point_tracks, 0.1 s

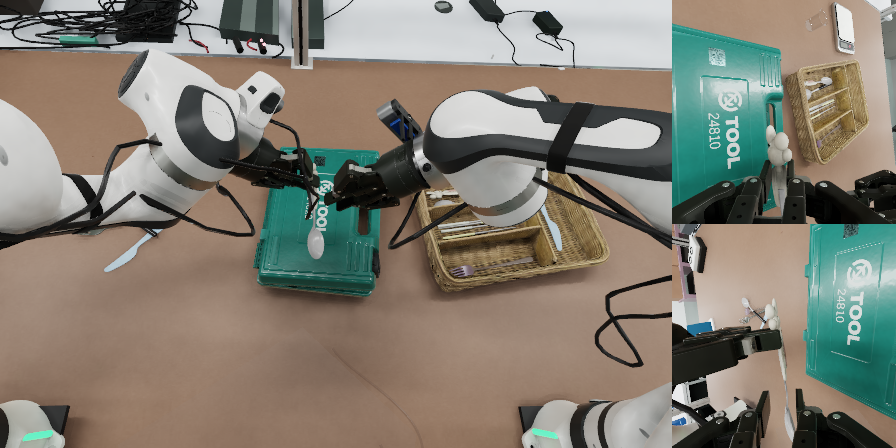R 1 -39 724, -75 30 59, 66 32 67, 28. L -48 -75 771, 67 24 71, 75 -21 -63, 19. Camera 903, 6 -45 -89
0: (394.9, 175.2, 0.653)
1: (326.9, 196.1, 0.708)
2: (345.6, 206.2, 0.740)
10: (257.1, 159.5, 0.686)
11: (317.5, 179.6, 0.758)
12: (302.3, 185.4, 0.783)

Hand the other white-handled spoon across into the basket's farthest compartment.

0: (376.1, 180.3, 0.676)
1: (311.6, 198.1, 0.732)
2: (330.2, 208.0, 0.765)
10: (256.9, 159.4, 0.686)
11: (313.7, 181.0, 0.765)
12: (305.8, 184.0, 0.777)
